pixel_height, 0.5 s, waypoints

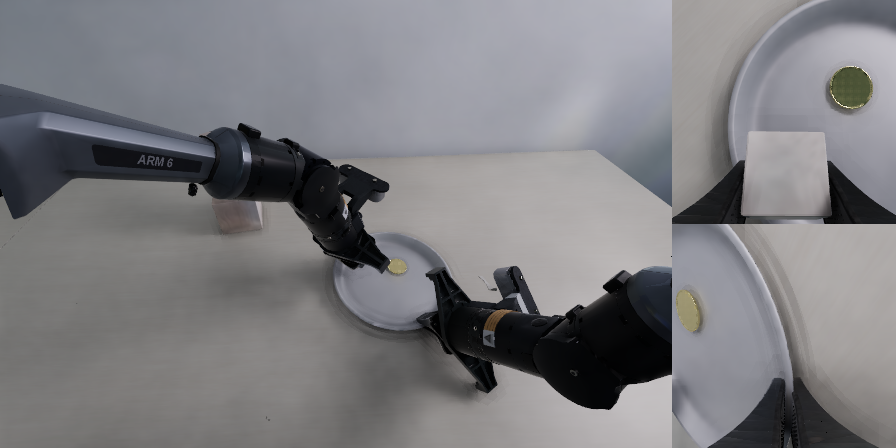R 131 429 233, -35 75 56, 39 66 -64, 2. L 20 385 334, 28 91 31, 72 2 -70, 38. Camera 443, -1 69 72, 100 2 0

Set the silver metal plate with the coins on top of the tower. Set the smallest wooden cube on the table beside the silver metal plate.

R429321015500500500498 L331215052524480482462
